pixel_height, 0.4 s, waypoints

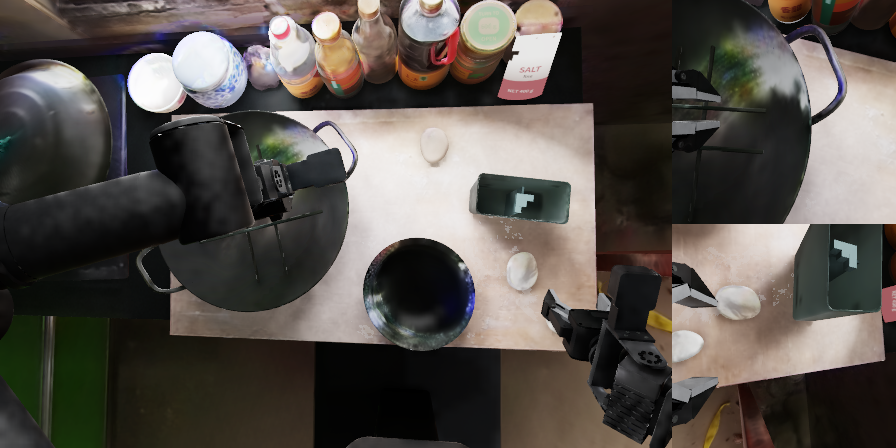R 272 765 -84, 2 92 40, 100 0 -7, 68. L -199 738 95, -2 99 12, 26 12 -96, 19. Camera 871, -14 99 5, 99 14 0

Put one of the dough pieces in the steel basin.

R533272068491518500499 L278197151494474484501
